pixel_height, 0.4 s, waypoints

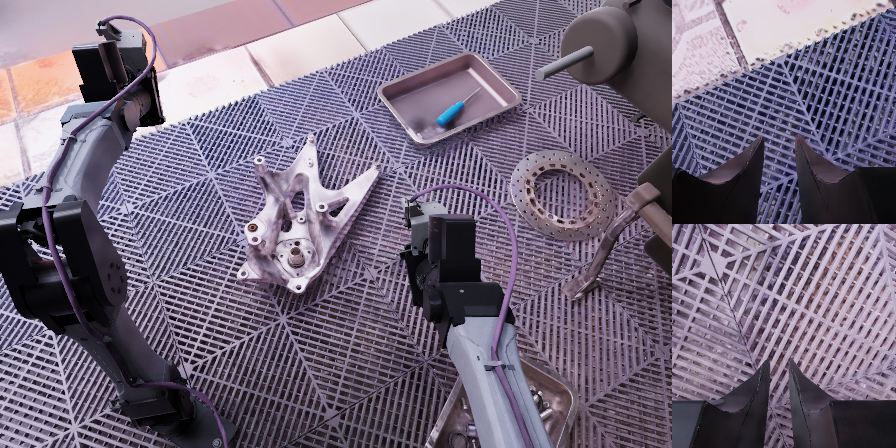R 151 683 269, -4 81 59, 98 -9 18, 14. L -361 608 606, -10 53 84, 99 5 9, 23. Camera 804, 0 87 49, 100 0 0

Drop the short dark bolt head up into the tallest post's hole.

R492358064471532474499 L153108196
